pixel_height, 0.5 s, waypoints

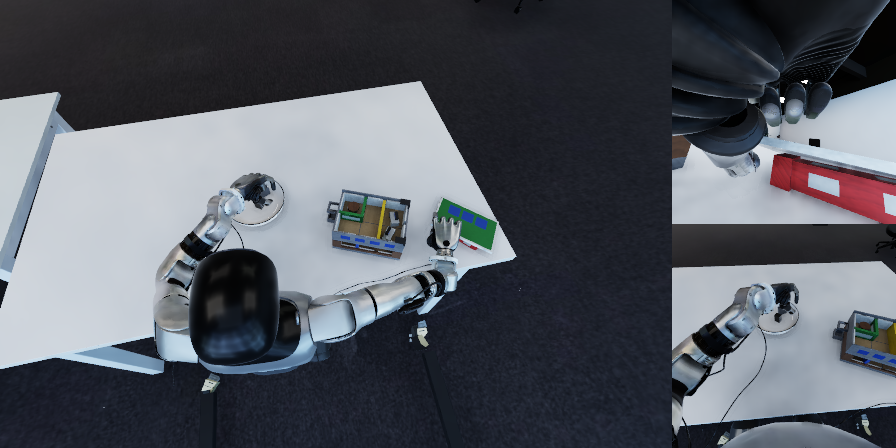R 284 794 458, 9 72 69, -11 70 -71, 27, tips -12 -77 133, -12 -117 132, 0 -81 80, 14 -82 76, 29 -85 72. L -180 712 504, 53 84 9, 11 -18 98, 29, tips -7 72 134, -10 114 132, 0 80 80, 14 84 74, 31 84 74. Camera 831, 0 87 50, 100 0 0

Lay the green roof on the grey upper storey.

R435223037500500500483t502493497i502508497m500500500 L272195118500500500503t500501500i500499500m500500500r500500500
